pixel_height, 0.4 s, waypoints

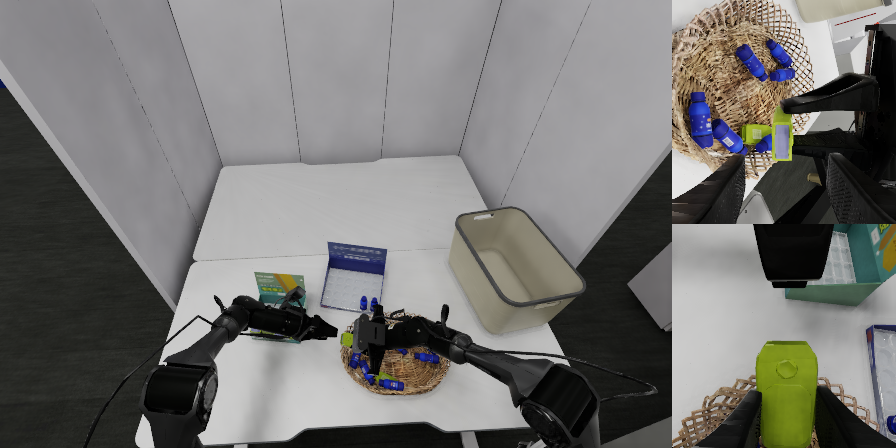R 28 830 385, -63 73 27, 14 -23 96, 31. L -44 798 390, 86 50 0, 48 -83 -29, 47. Camera 994, -2 72 69, 100 3 0

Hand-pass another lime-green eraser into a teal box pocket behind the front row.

R356340163501500500469 L329334192498500500500
